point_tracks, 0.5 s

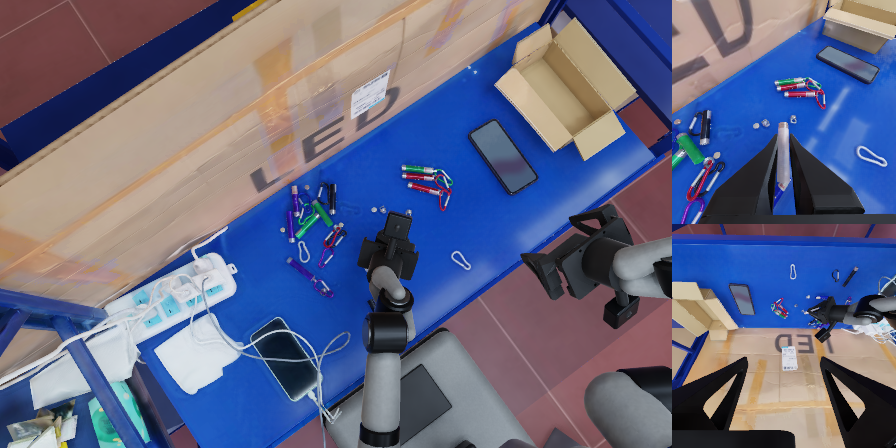R 307 24 792, -32 -23 92, -81 57 -14, 89. L 113 11 1066, 24 -63 74, 96 27 -9, 14. Camera 1102, 0 -23 -97
0: (618.4, 266.0, 0.682)
1: (580.8, 219.1, 0.800)
2: (523.0, 263.4, 0.785)
10: (384.1, 272.9, 0.977)
11: (403.8, 231.9, 1.064)
12: (386.8, 227.2, 1.067)

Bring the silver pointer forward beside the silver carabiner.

10: (409.1, 297.2, 0.977)
11: (428.4, 255.9, 1.065)
12: (413.8, 250.5, 1.068)
